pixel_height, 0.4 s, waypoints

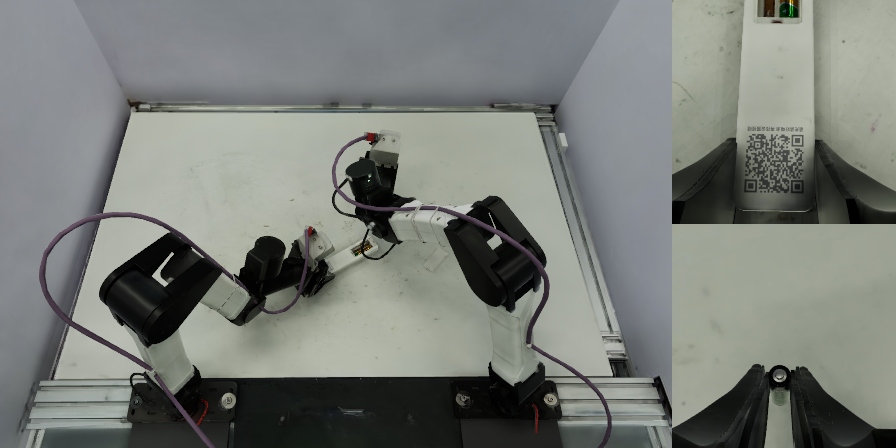R 97 853 641, 21 31 93, 98 1 -22, 9. L -27 927 433, 77 41 49, 54 -1 -84, 36. Camera 945, 0 86 51, 100 1 0

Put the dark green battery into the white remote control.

R382184106470527520491 L326268019499501501464
